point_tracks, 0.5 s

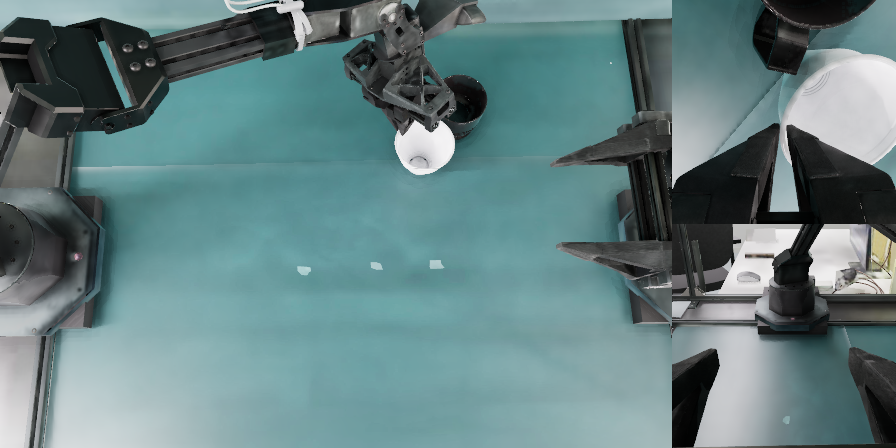R 207 -18 512, -100 3 0, -3 -97 24, 69. L 93 -136 790, 23 46 86, 67 57 -48, 2. Camera 811, -2 -26 -97
0: (709.1, 198.3, 0.512)
1: (578.4, 252.7, 0.502)
2: (565.6, 155.1, 0.522)
10: (391.5, 60.8, 0.687)
11: (410.4, 127.3, 0.785)
12: (398.5, 119.3, 0.795)

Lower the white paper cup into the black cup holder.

0: (703.2, 196.5, 0.510)
1: (569.2, 251.3, 0.505)
2: (558.1, 153.8, 0.524)
10: (391.7, 56.2, 0.674)
11: (410.8, 124.0, 0.772)
12: (399.0, 116.2, 0.782)
